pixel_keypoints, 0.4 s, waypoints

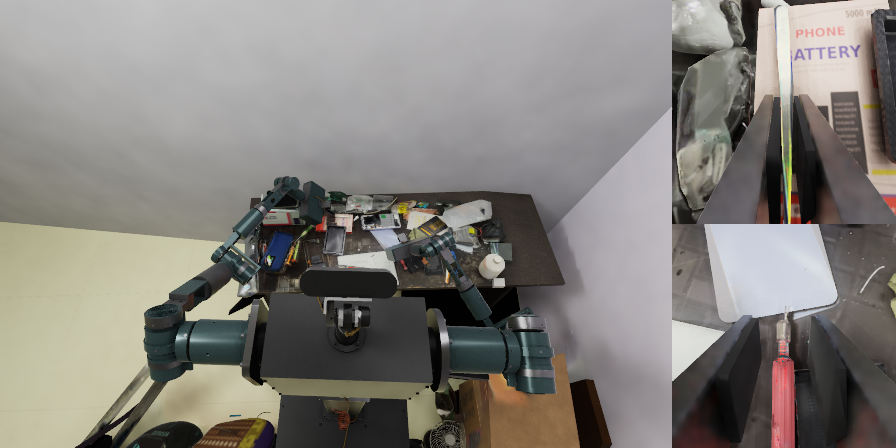R 242 90 1388, -16 2 99, 94 -29 16, 22. L -19 -39 1477, 64 37 67, -8 90 -42, 5. Camera 1274, -1 -53 -85

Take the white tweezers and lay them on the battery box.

R573537500558536501566533499 L476468500495492498496480502
